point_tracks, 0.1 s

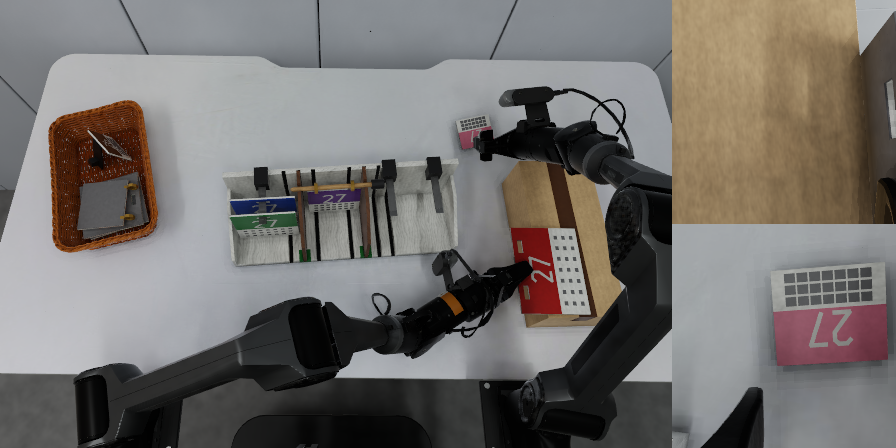R 322 -163 920, -17 -23 96, 98 -14 14, 96. L 314 77 807, 87 -45 19, 1 -37 -93, 5. Camera 877, 1 -37 -93
0: (539.2, 143.6, 0.805)
1: (474.7, 142.8, 0.912)
2: (531.0, 135.8, 0.928)
10: (463.5, 304.2, 0.784)
11: (524.5, 267.6, 0.796)
12: (519.0, 271.7, 0.819)

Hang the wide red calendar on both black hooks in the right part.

0: (530.5, 142.5, 0.822)
1: (469.2, 141.5, 0.930)
2: (525.7, 131.9, 0.943)
10: (463.5, 304.2, 0.784)
11: (524.0, 268.0, 0.798)
12: (519.5, 271.3, 0.816)
